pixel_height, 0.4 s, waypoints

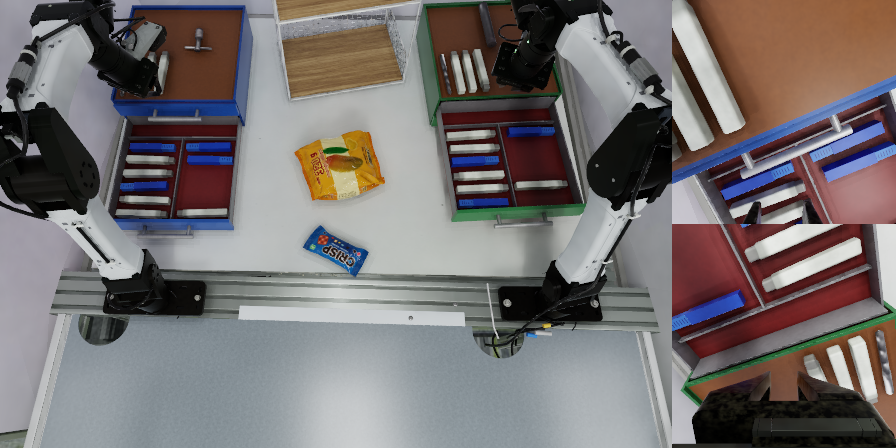R 355 723 585, 6 96 27, -95 -3 32, 23. L -381 719 571, 12 95 27, 91 0 -41, 22. Camera 898, 0 94 35, 100 0 0

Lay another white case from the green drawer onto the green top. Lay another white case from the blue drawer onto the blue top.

R532122174502566500499 L160139169497562495499
